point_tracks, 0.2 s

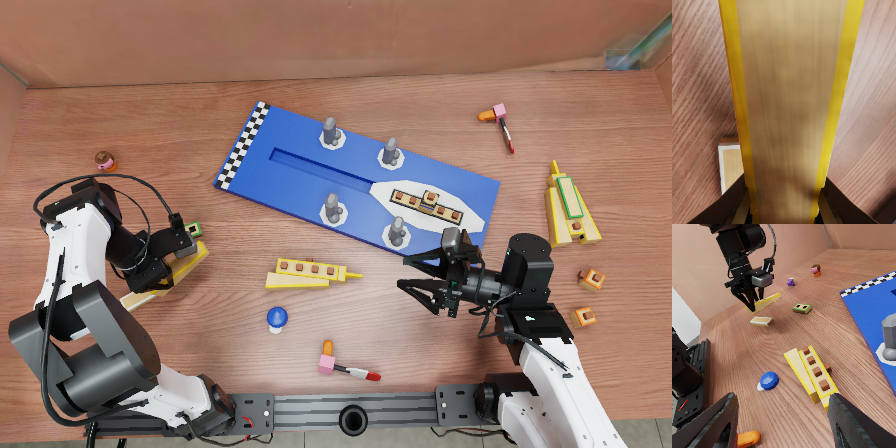R 118 80 726, -95 -17 28, 32 -67 68, 52. L -325 103 833, 18 47 86, 56 68 -48, 31. Camera 909, 0 -36 -93
0: (483.1, 288.1, 0.693)
1: (403.0, 289.2, 0.702)
2: (412.1, 257.0, 0.751)
10: (126.9, 252.1, 0.730)
11: (169.6, 288.4, 0.821)
12: (159.7, 268.5, 0.846)

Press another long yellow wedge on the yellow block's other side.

0: (480.7, 285.3, 0.688)
1: (400.0, 288.3, 0.703)
2: (409.7, 252.7, 0.743)
10: (140.2, 251.4, 0.716)
11: (185.6, 282.6, 0.811)
12: (179.9, 266.4, 0.829)
